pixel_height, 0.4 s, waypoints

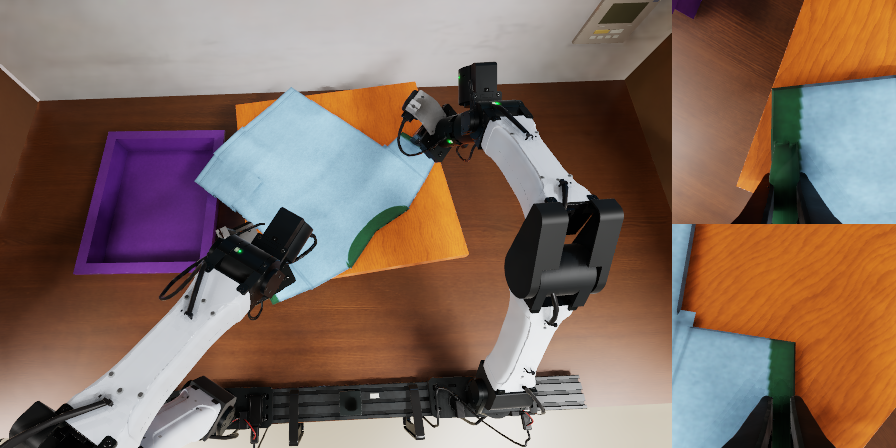R 179 674 465, -42 81 41, 58 -11 81, 11. L -141 674 151, -20 96 19, 86 7 51, 11. Camera 794, 0 93 36, 100 0 0

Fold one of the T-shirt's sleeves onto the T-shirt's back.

R418136129498500500525 L261282108495502503489
